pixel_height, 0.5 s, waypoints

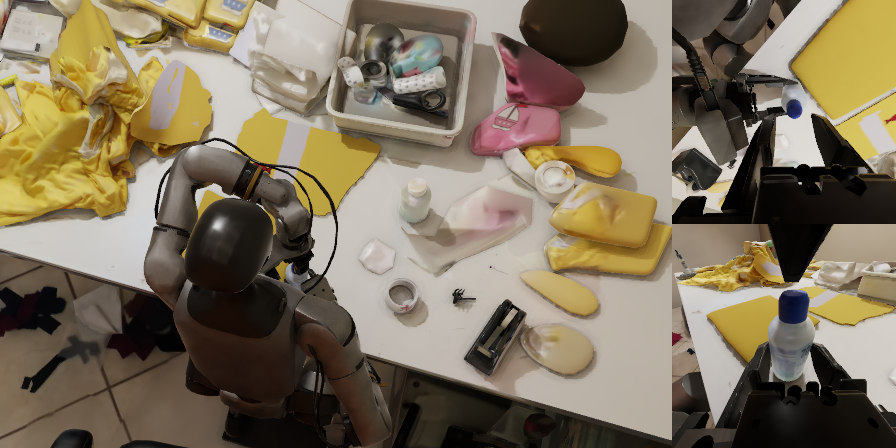R -73 1507 627, -50 26 82, 85 0 52, 43. L -76 1427 625, -2 100 -2, -54 0 84, 37. Camera 1559, 0 90 44, 100 0 0

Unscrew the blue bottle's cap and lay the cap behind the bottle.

R299278052500500500485 L298266100502499499497
